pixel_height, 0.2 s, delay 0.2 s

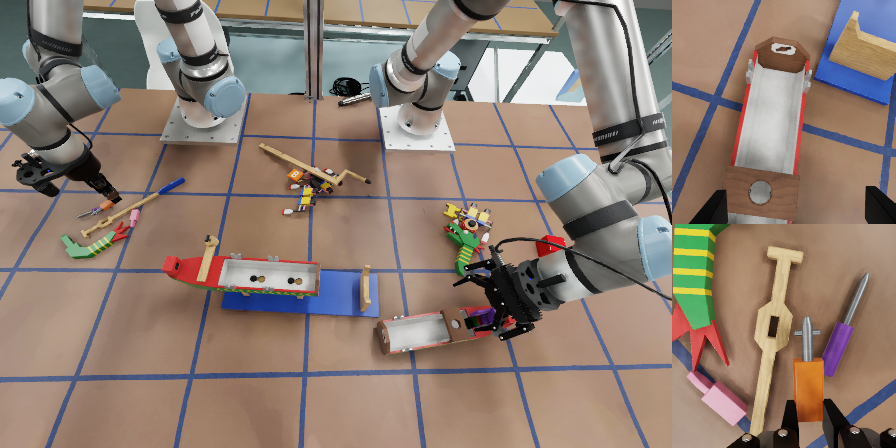R -567 666 447, -2 100 2, -81 -3 59, 20. L 308 581 144, -44 90 -5, -31 -10 94, 88. Camera 706, 6 86 50, 100 -6 0

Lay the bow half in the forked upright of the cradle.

R113197040500500500480 L470320093486518506500
